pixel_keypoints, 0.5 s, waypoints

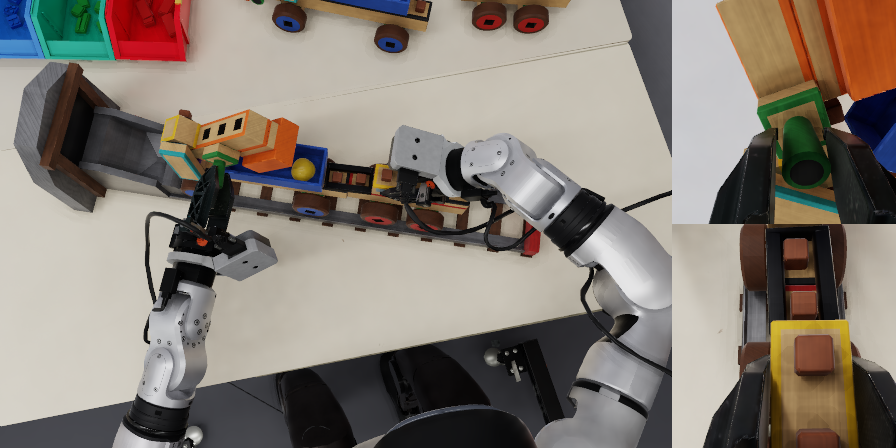R 70 -57 754, -70 6 71, 17 -96 24, 31. L -137 -53 679, 19 -95 26, 41 32 85, 20. Camera 822, 0 -23 -97

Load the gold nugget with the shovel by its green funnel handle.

R631418502550445506552424496 L353582491385438485367421490
